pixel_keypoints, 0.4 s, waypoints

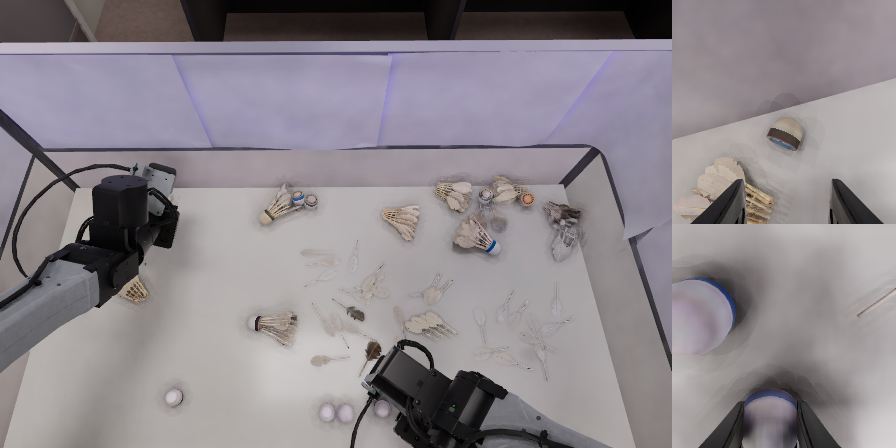R 130 301 686, -6 41 91, 57 -74 37, 25. L -324 -33 771, -14 -39 91, 93 25 25, 40. Camera 763, 0 -43 -90

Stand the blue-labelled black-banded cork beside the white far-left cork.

R601780500575797502587765499 L274511503326486500301457507
